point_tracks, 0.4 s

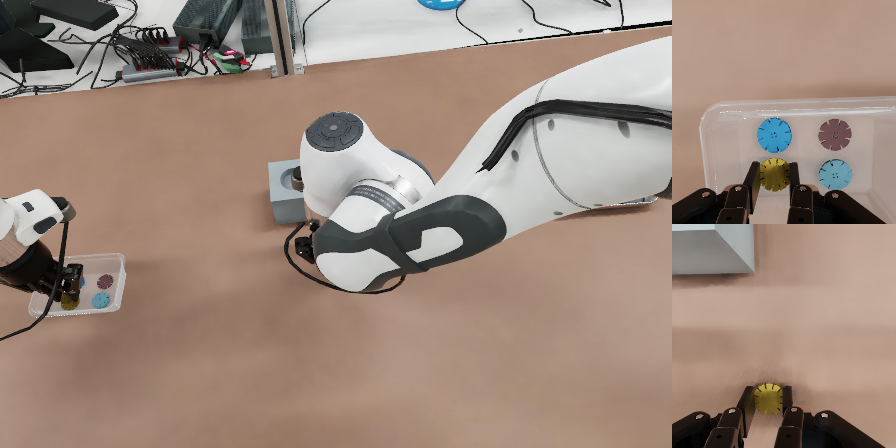R -1 71 870, 0 52 85, 99 -11 6, 28. L -477 122 856, 4 52 85, 100 -3 -3, 28. Camera 799, -4 -52 -85
0: (335.3, 229.4, 0.768)
1: (322.4, 265.3, 0.868)
2: (348.9, 262.3, 0.871)
10: (25.2, 262.2, 0.754)
11: (78.5, 292.9, 0.855)
12: (51.9, 293.7, 0.856)

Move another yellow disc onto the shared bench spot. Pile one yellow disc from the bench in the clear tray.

0: (335.7, 229.1, 0.766)
1: (323.3, 265.5, 0.867)
2: (350.1, 262.3, 0.869)
10: (23.6, 263.2, 0.750)
11: (71.7, 293.8, 0.852)
12: (55.8, 294.4, 0.853)
